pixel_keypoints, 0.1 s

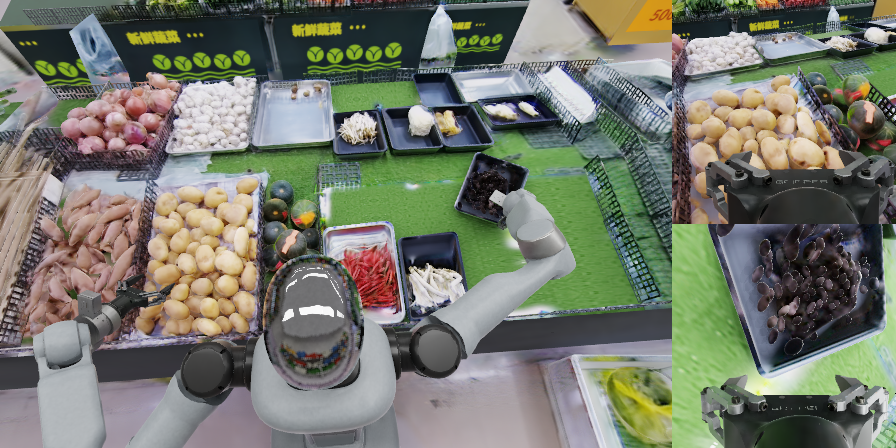R 688 -42 1384, 37 5 93, 53 -83 -17, 102. L -518 159 1027, 24 -36 90, 96 23 -16, 102. Camera 1237, -1 -53 -85

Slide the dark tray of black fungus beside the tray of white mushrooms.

R679475505667496507689460500
